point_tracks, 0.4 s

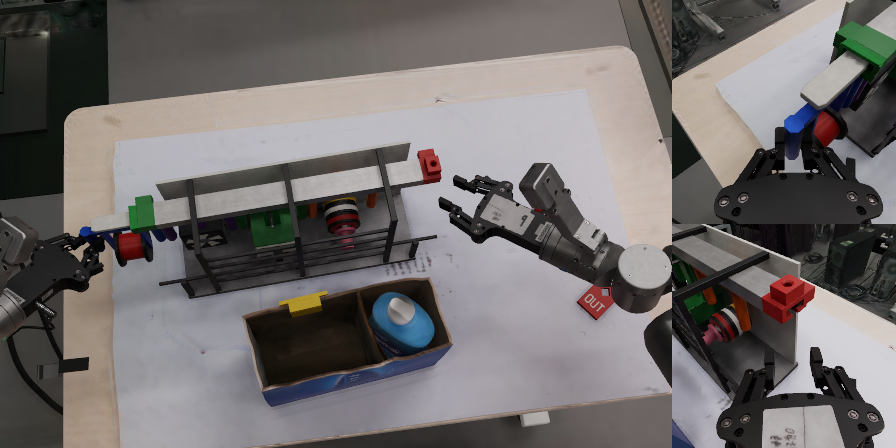R 165 -39 969, -79 -42 44, 57 -77 29, 32. L -331 24 957, 49 -55 68, 84 51 -18, 14. Camera 1030, 0 -36 -93
0: (538.0, 233.2, 0.916)
1: (447.1, 209.8, 0.961)
2: (466.9, 181.2, 0.976)
10: (19.6, 297.3, 0.876)
11: (99.6, 248.3, 0.954)
12: (80.0, 235.2, 0.961)

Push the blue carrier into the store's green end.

0: (538.0, 233.3, 0.916)
1: (447.0, 210.1, 0.961)
2: (467.1, 181.0, 0.977)
10: (57.7, 291.6, 0.879)
11: (130.8, 240.8, 0.958)
12: (119.3, 233.1, 0.962)
